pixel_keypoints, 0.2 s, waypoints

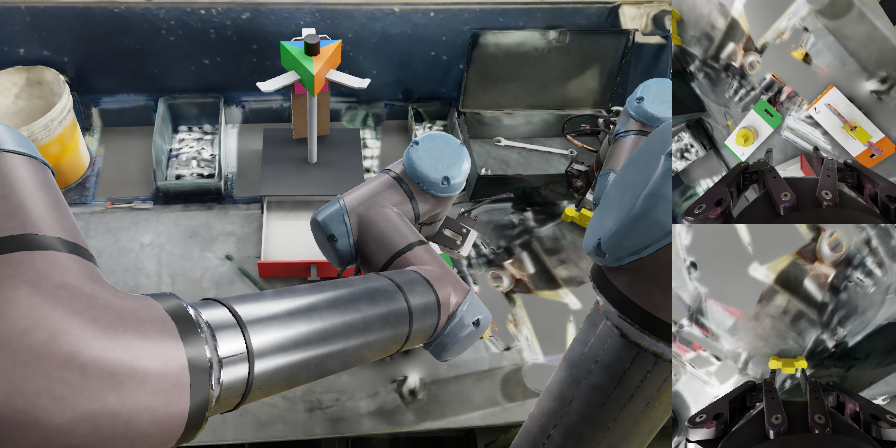R 463 -32 1018, 12 41 91, -81 -49 33, 40. L 94 54 922, -8 40 91, -47 79 -39, 66. Camera 847, 3 -59 -81

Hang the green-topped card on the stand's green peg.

L590474540552531544590486535
